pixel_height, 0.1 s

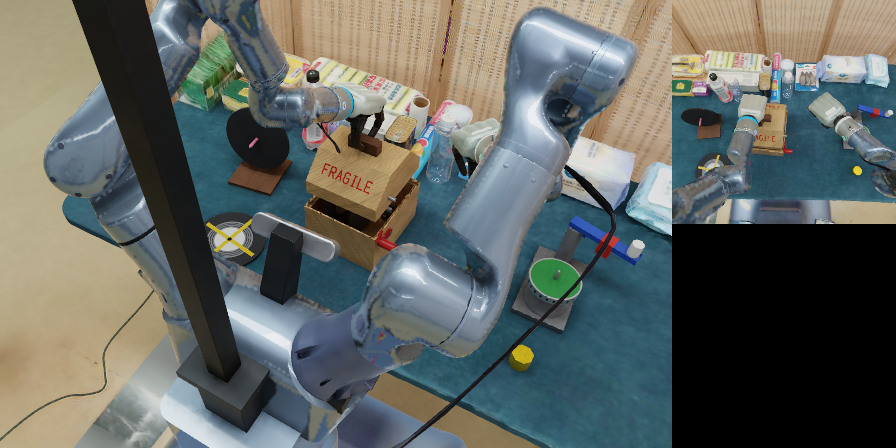R 234 721 725, -16 99 -4, -19 1 98, 30, tips -18 96 117, -36 120 140, -40 79 99, -55 78 85, -68 79 71. L 54 724 824, 14 98 -11, 55 2 84, 20, tips -7 98 114, 12 114 145, 17 79 86, 33 80 75, 51 81 70. Camera 963, 0 76 65, 100 0 0

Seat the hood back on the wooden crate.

R468180242500500500505t500500499i500499500m500500500 L365154214495501500480t500500500i500500500
